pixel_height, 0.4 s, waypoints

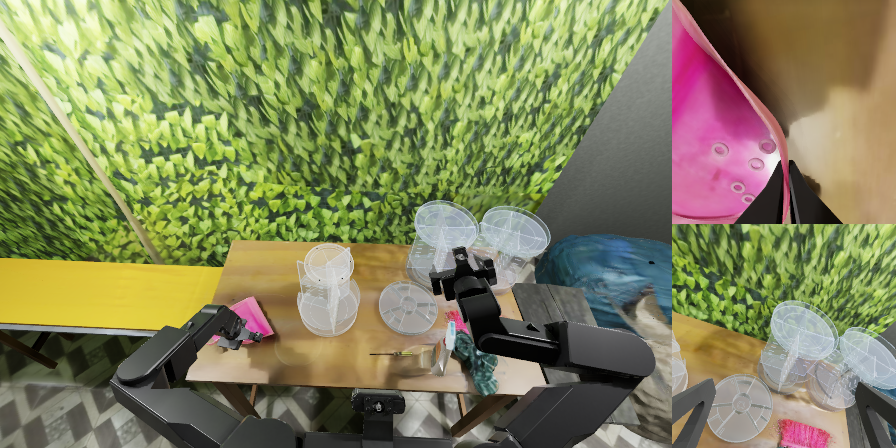R 294 672 482, 3 35 94, 95 -30 8, 99. L -351 1120 474, 2 100 7, -21 7 -98, 4. Camera 1170, -1 73 68, 100 1 0

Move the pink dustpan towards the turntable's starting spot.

R455264498 L252345051502439502496
